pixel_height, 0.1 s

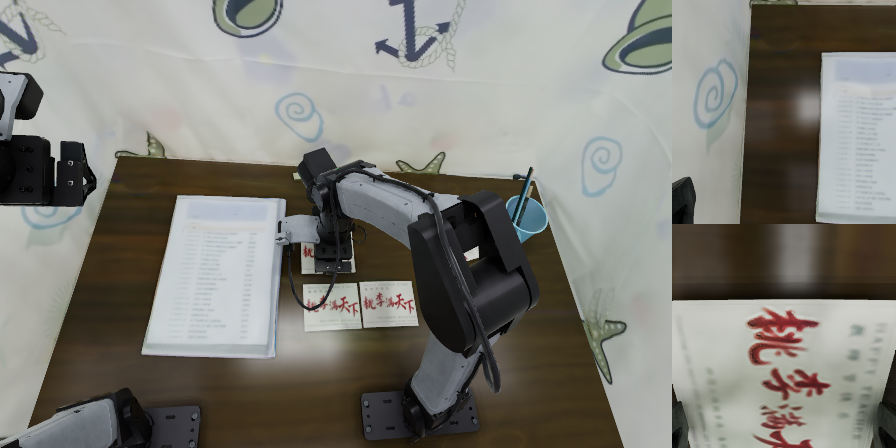R 64 686 311, -1 100 3, -7 -3 100, 89. L -300 397 252, -5 89 46, 100 2 7, 98. Camera 706, 10 87 47, 99 -12 0

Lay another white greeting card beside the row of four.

R329253014497500498494 L041180309
